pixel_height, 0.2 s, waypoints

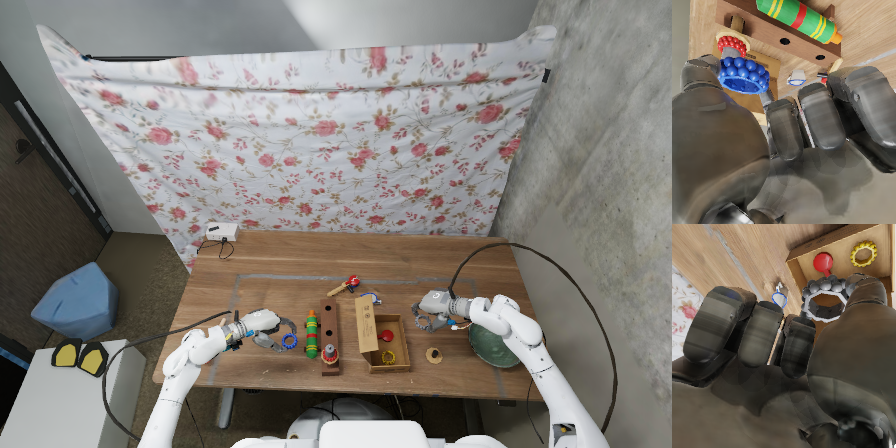R 293 1072 534, 2 100 1, 45 0 -89, 45, tips -61 -136 235, -60 -193 236, -29 -144 135, -8 -146 131, 11 -151 124. L -152 1120 489, 45 88 -15, 34 -2 94, 48, tips -72 138 224, -74 199 225, -32 151 125, -12 153 123, 9 160 116. Camera 1332, 0 75 67, 100 0 0

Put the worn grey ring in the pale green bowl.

R433322252499505500455m500500500 L288341212500500500453t500500500i500500500
